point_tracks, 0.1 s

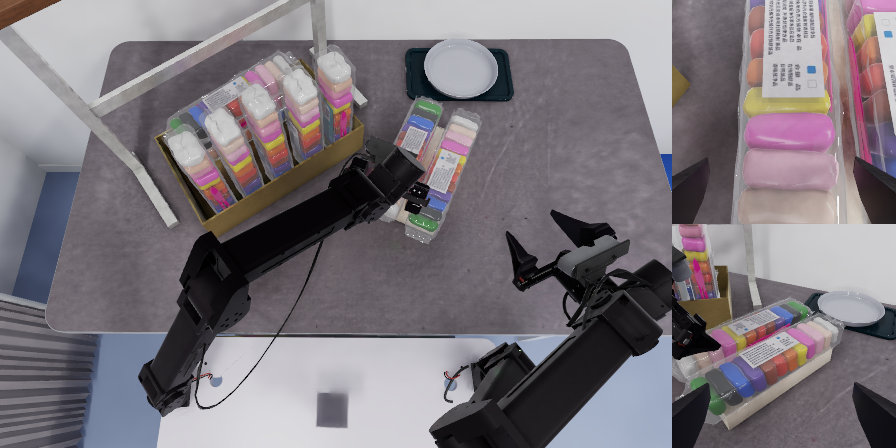R 329 6 685, -40 -72 57, 91 -40 14, 87. L 113 -89 848, 27 -26 93, 91 39 -15, 82. Camera 868, -1 -35 -94
0: (587.7, 285.0, 0.616)
1: (506.1, 240.4, 0.677)
2: (560.2, 214.5, 0.692)
10: (380.8, 192.2, 0.737)
11: (413.7, 190.3, 0.841)
12: (367.9, 172.0, 0.856)

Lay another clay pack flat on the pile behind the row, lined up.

0: (587.7, 285.0, 0.616)
1: (506.0, 240.5, 0.677)
2: (560.3, 214.5, 0.692)
10: (385.3, 187.3, 0.764)
11: (416.9, 187.0, 0.868)
12: (372.3, 168.9, 0.884)
